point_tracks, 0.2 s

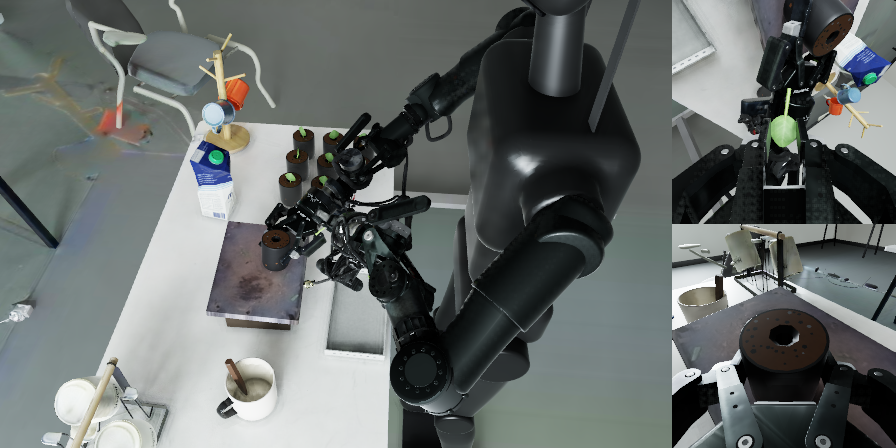R -135 62 1207, -65 72 -24, -73 -51 46, 63. L -10 3 1125, -32 -9 94, -80 -51 -32, 27. Camera 1057, 0 -68 -73
0: (310.4, 213.1, 1.235)
1: (286.8, 263.3, 1.188)
2: (260.6, 242.8, 1.226)
10: (351.7, 231.3, 1.012)
11: (321.6, 219.3, 1.117)
12: (340.5, 231.1, 1.132)

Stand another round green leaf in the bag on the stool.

0: (310.3, 213.1, 1.235)
1: (285.0, 262.0, 1.190)
2: (262.2, 244.1, 1.223)
10: (342.3, 228.1, 1.012)
11: (307.6, 219.7, 1.113)
12: (328.5, 222.3, 1.131)
